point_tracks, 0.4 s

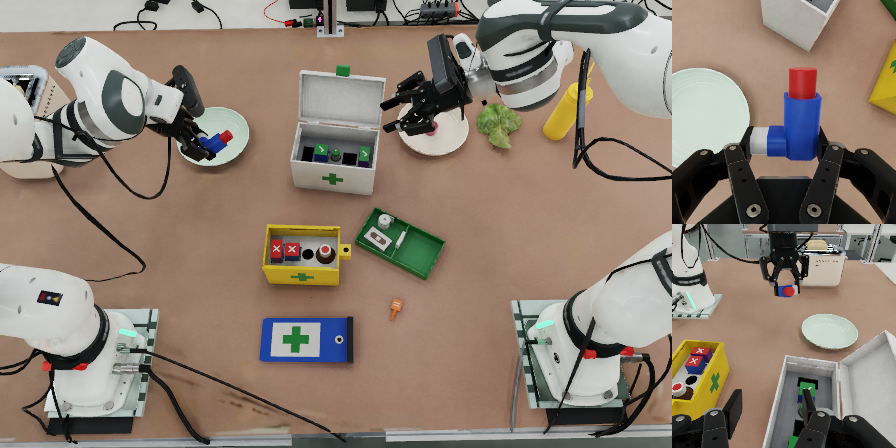R 107 -225 976, -85 27 46, -5 -90 44, 56. L -297 -178 1065, 40 30 86, 40 79 -46, 62. Camera 1070, 0 -44 -90
0: (440.7, 94.4, 0.921)
1: (388.5, 131.8, 0.960)
2: (385.0, 103.2, 0.993)
10: (169.7, 120.6, 0.962)
11: (211.8, 159.5, 1.046)
12: (202.2, 133.9, 1.084)

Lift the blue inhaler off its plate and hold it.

0: (440.9, 96.4, 0.930)
1: (388.3, 132.0, 0.969)
2: (386.0, 103.7, 1.003)
10: (171.3, 129.3, 0.925)
11: (219.4, 158.3, 1.010)
12: (217.4, 142.4, 1.027)
